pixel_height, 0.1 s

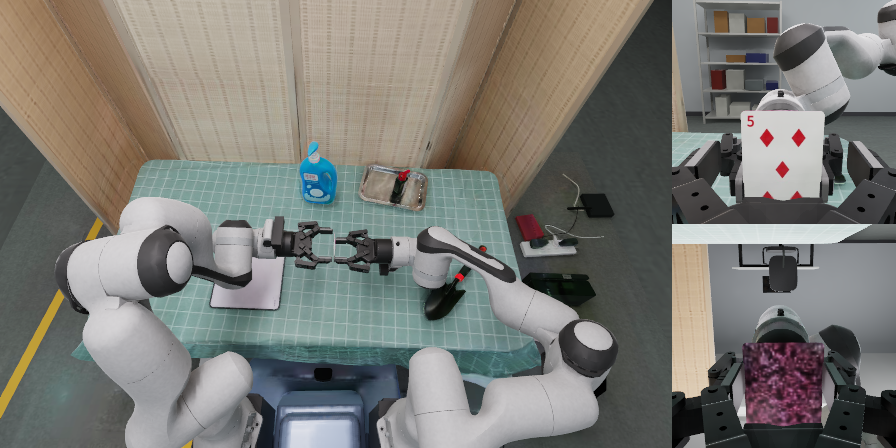R 32 999 528, -100 -3 -1, 1 0 -100, 52. L 6 965 527, 100 -1 -2, -2 -1 -100, 85. Camera 1189, 2 85 53, 100 -2 0

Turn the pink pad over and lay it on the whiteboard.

R340252177500500497460 L332245216501496501500
